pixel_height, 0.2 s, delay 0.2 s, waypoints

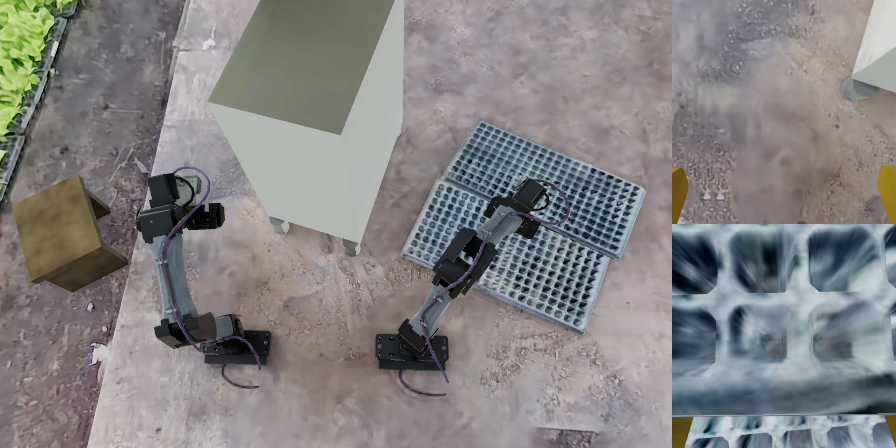R 368 1404 603, 20 92 34, 85 0 -53, 93. L -478 1149 544, 1 88 47, 100 0 -2, 93. Camera 1463, -10 91 40, 99 11 0

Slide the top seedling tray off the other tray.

R523199053510502494500
